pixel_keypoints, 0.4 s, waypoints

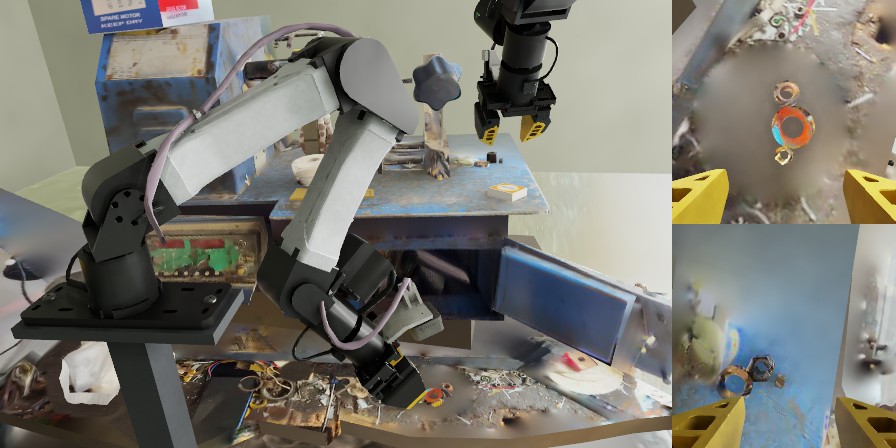R 274 -142 857, 8 65 75, 100 -9 -4, 46. L 99 214 743, 65 61 45, 27 36 -89, 58. Camera 545, -9 -91 -40

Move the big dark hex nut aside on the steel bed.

R679267504647364506685360506 L517662503585753503564705498
